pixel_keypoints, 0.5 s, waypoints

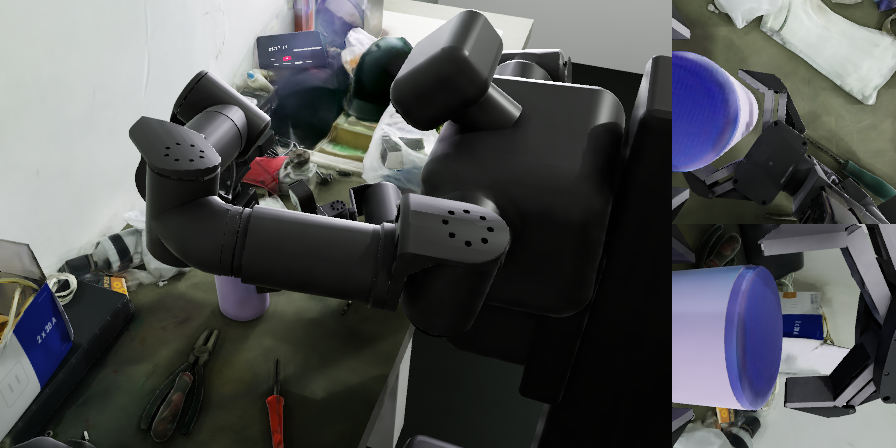R -177 83 1296, -87 38 -30, -48 -57 67, 107. L -167 30 1260, 7 68 73, 89 29 -34, 107. Camera 996, 0 -76 -65

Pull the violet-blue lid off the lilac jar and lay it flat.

R459532499 L391457502435546503372513501
